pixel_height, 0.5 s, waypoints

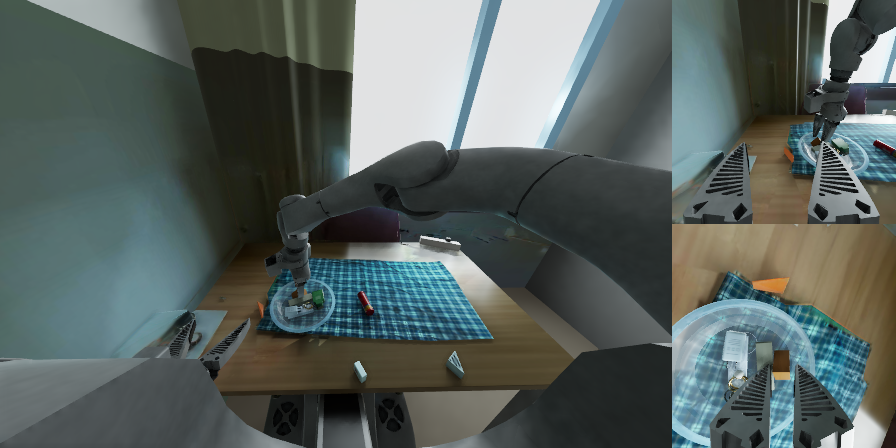R -136 549 527, -7 97 23, -37 -24 90, 39. L -274 421 294, -2 24 97, 100 0 3, 118. Base. Camera 586, 0 45 89, 100 -1 0

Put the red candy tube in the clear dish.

R301283073500501500502 L220325165501500501500 B500499500
